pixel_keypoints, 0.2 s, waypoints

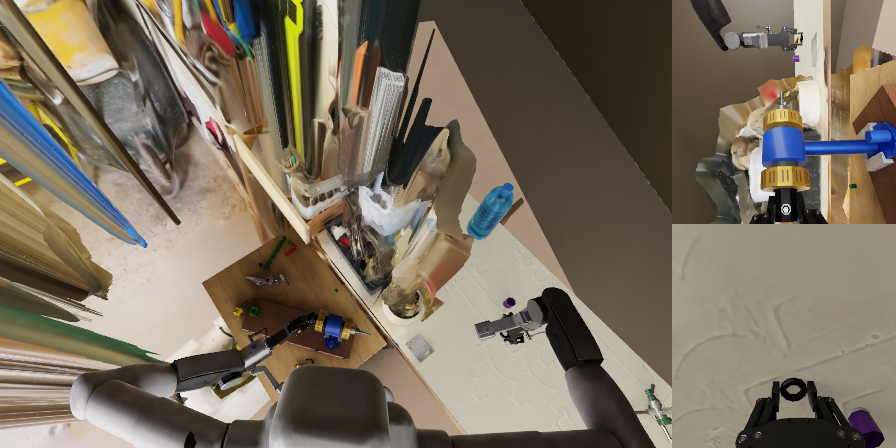R 511 327 1177, 0 47 88, -18 -87 47, 31. L -70 268 1106, 84 -47 27, -1 47 88, 24. Camera 1202, 1 -47 -88

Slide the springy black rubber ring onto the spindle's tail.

R688644480672664488670654476 L438676501476642490475640509
